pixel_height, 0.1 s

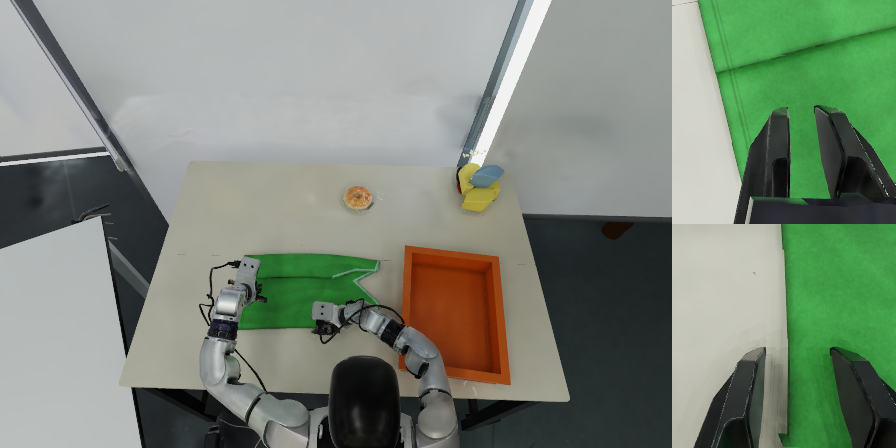R -56 1102 384, -74 67 3, 4 0 100, 36. L -220 1029 467, 14 82 56, 97 -1 -24, 15. Camera 1122, 0 84 55, 100 0 0

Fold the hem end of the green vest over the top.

R316327010499500500495 L256287093500500500499
